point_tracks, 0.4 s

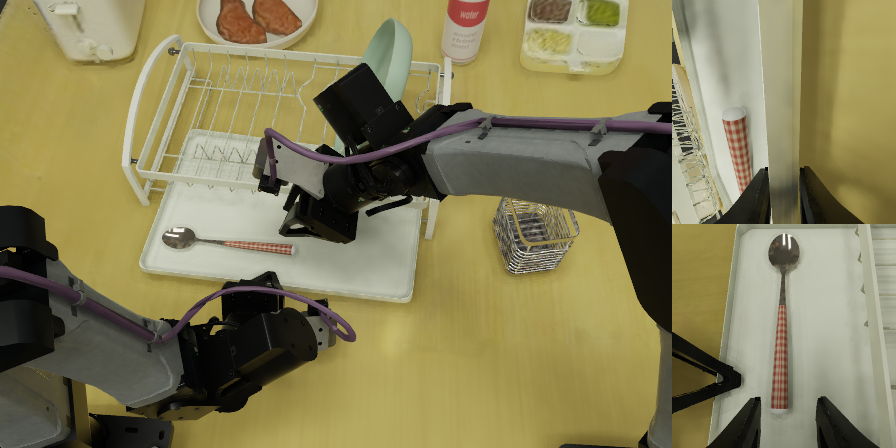R -55 -7 711, -66 33 67, 12 -84 53, 28. L -85 78 744, 15 -46 88, -5 88 47, 14. Camera 708, -4 -49 -87
0: (358.7, 180.7, 0.631)
1: (287.9, 235.1, 0.699)
2: (294.1, 202.4, 0.724)
10: (241.5, 345.1, 0.639)
11: (269.2, 296.1, 0.752)
12: (269.0, 273.8, 0.736)

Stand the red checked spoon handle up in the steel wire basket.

0: (358.2, 187.8, 0.641)
1: (288.7, 242.7, 0.707)
2: (294.2, 210.7, 0.733)
10: (242.8, 344.0, 0.638)
11: (269.5, 292.8, 0.750)
12: (269.1, 271.5, 0.734)
